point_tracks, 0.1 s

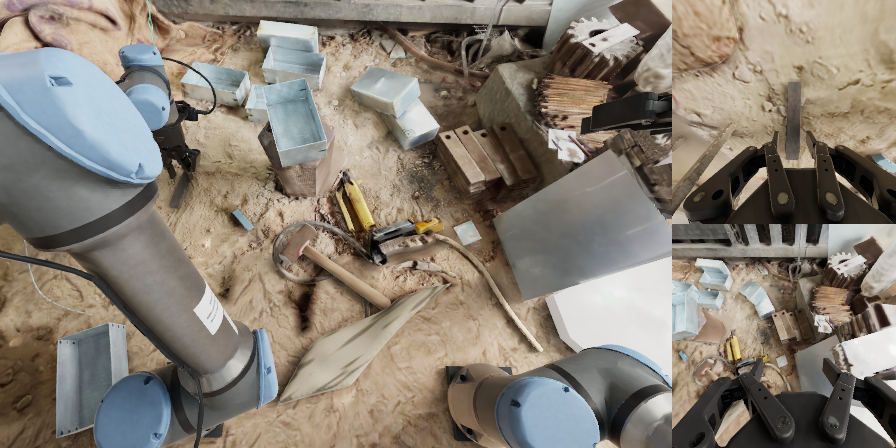R 377 -129 411, 0 -11 99, 100 1 0, 87. L -426 -133 845, -10 67 74, 98 18 -3, 44. Camera 754, 0 -40 -92
0: (732.4, 101.6, 0.291)
1: (577.0, 126.9, 0.410)
2: (656.8, 128.1, 0.411)
10: (168.3, 137.9, 0.756)
11: (192.7, 177.9, 0.844)
12: (170.2, 173.8, 0.845)

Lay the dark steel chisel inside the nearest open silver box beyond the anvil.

10: (168.9, 138.9, 0.759)
11: (193.3, 178.7, 0.847)
12: (170.7, 174.7, 0.848)
